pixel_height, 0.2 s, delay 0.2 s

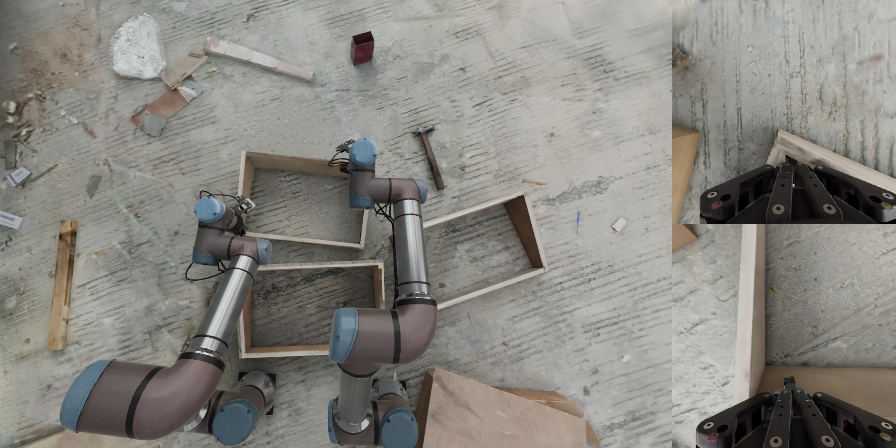R 75 1022 388, 0 98 18, -100 -2 10, 0. L -366 1080 182, 0 100 -1, -27 1 96, 0. Camera 1120, 0 98 18, 100 0 0

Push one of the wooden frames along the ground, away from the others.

R347170101500488500499 L240236041500497500500
